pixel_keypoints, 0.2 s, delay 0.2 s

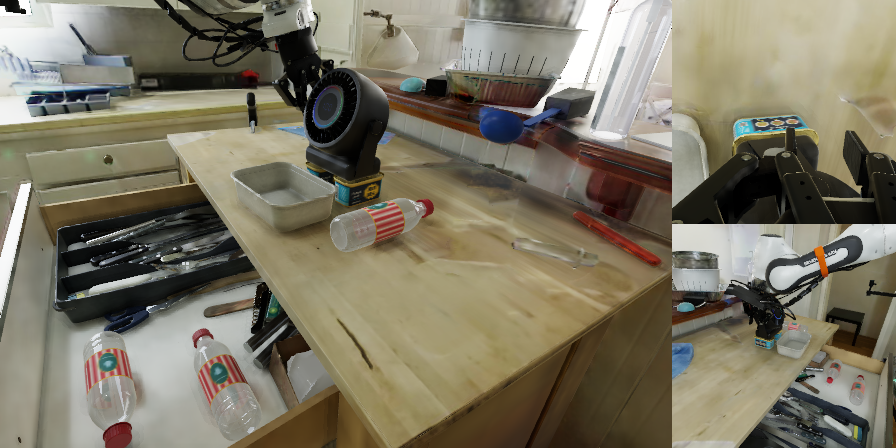R -44 -234 801, 24 81 54, 76 -50 41, 39. Camera 312, 4 -88 -47

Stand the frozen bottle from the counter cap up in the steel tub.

R450218507450317506472302522
